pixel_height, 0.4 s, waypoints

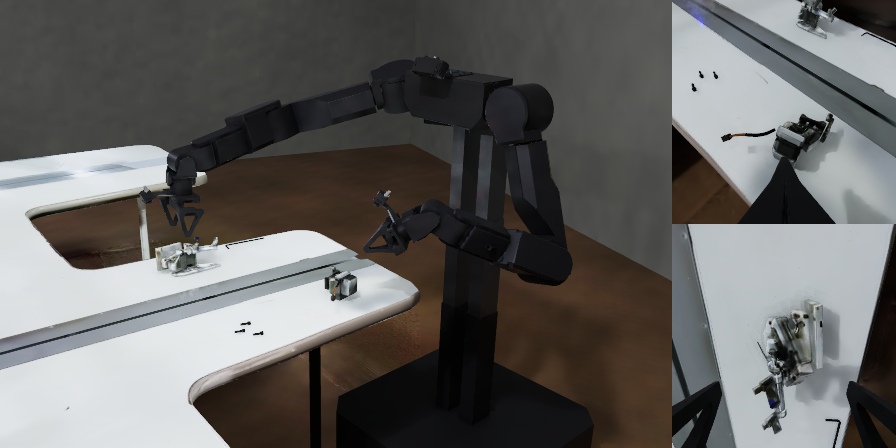R -398 659 1781, -8 99 -7, -53 1 84, 98. L 76 644 1600, -83 53 16, 19 0 98, 0. Base. Camera 783, 0 34 94, 100 0 0

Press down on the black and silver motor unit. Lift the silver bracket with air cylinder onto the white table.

R180225129500500501502
